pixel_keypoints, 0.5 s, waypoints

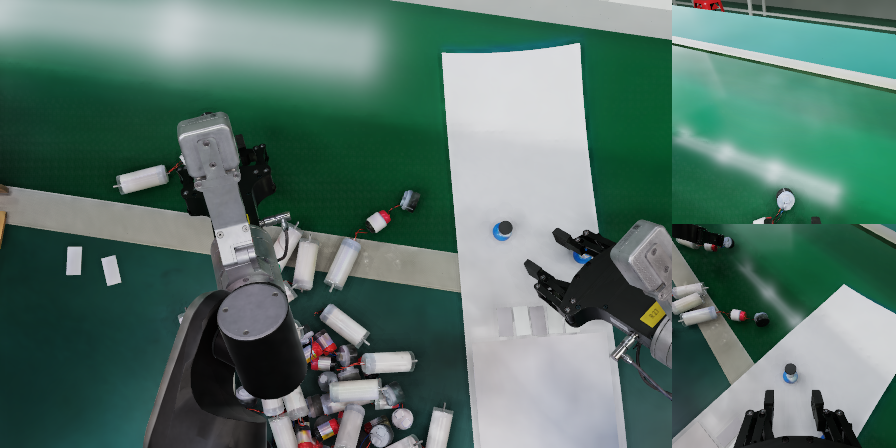R 213 33 899, -60 -45 67, 69 -71 14, 36. L -116 -69 934, -22 -66 72, 96 -27 5, 37. Camera 955, 0 -19 -98

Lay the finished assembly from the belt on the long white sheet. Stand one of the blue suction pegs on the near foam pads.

R788615521674552520708497519 L395480520402358518353377518
